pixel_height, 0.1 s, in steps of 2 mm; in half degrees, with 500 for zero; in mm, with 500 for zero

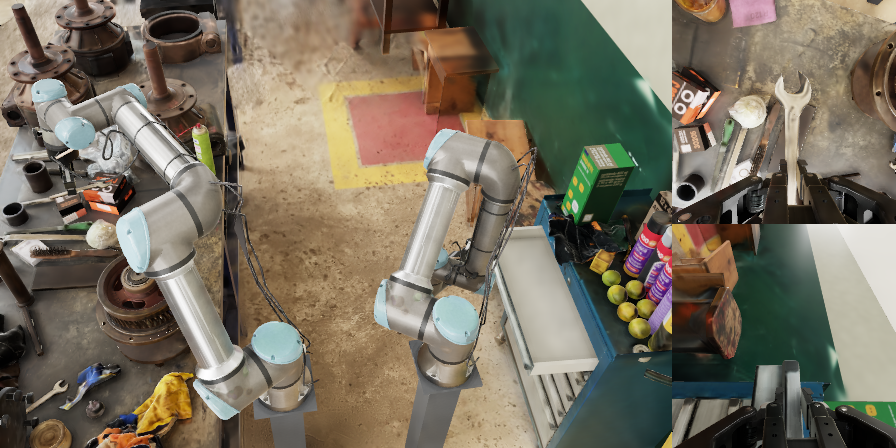R 488 1527 1331, 74 1 68, 0 -100 1, 22. L -717 1147 1191, -12 99 -6, 38 -1 -92, 13. Camera 2138, 0 73 68, 100 0 0

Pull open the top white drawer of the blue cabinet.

R476242306501500500479 L071189496500500500487
